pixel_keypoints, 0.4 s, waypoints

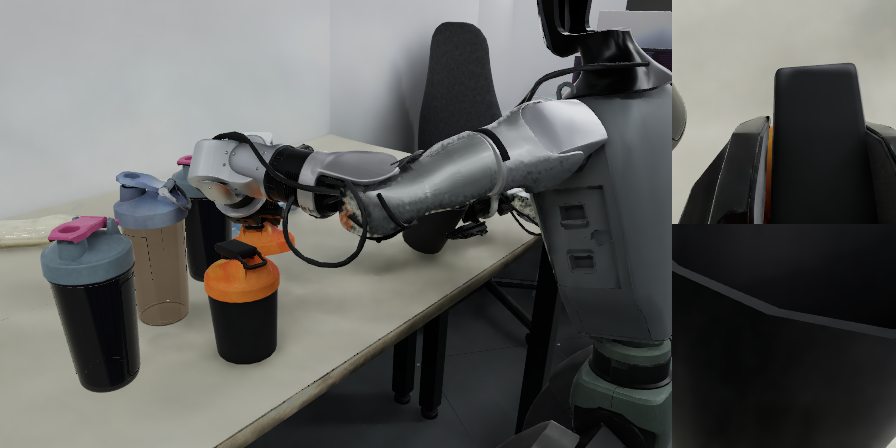R 168 -14 958, -86 25 -45, -47 -74 48, 82. L -96 -10 794, 18 29 94, 97 7 -21, 29. Camera 411, 0 -93 -37

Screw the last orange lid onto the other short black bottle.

R652463500617522500583456500 L402442499461492494402485505
